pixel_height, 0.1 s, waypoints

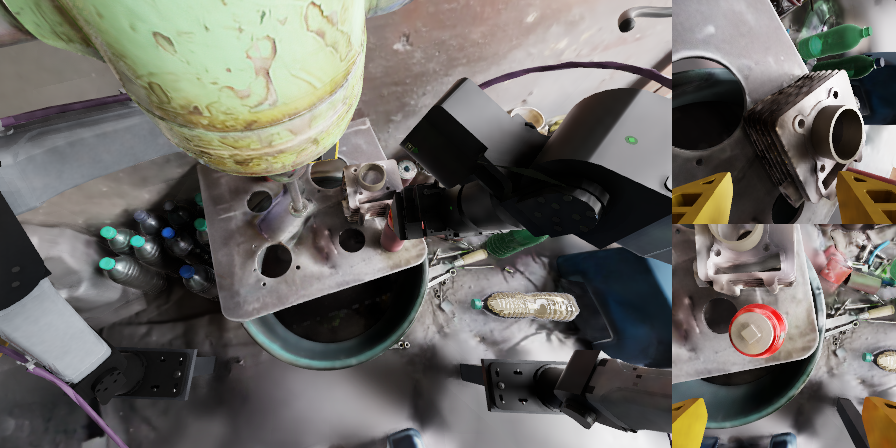R 133 384 177, -6 94 34, 99 2 12, 75. L -35 467 339, 66 73 18, 75 -60 -28, 50. Camera 590, -2 92 39, 100 2 0

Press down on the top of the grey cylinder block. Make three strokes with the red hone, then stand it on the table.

R436221196496500498499 L322155124499500501499
